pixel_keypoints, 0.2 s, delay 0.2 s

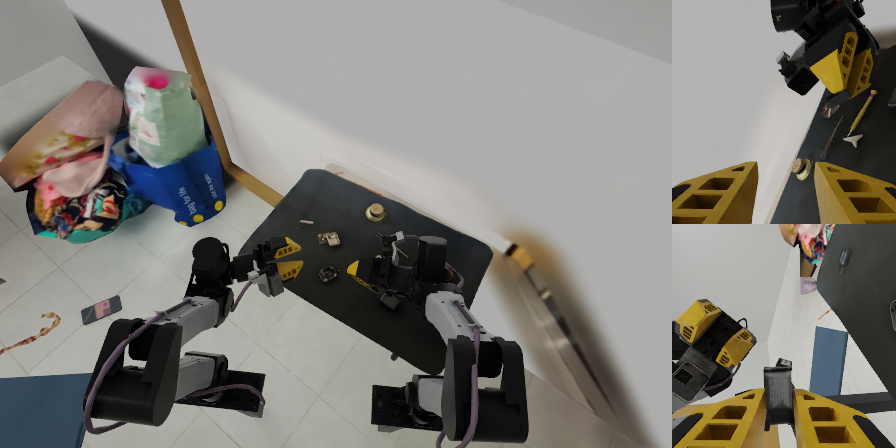R 40 108 839, -94 -12 33, 26 42 87, 14. L -86 71 807, 96 -20 18, 12 92 38, 31. Camera 930, 2 -53 -85

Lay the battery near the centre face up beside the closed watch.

R566569494515558524520558516 L397578478456573500444524511
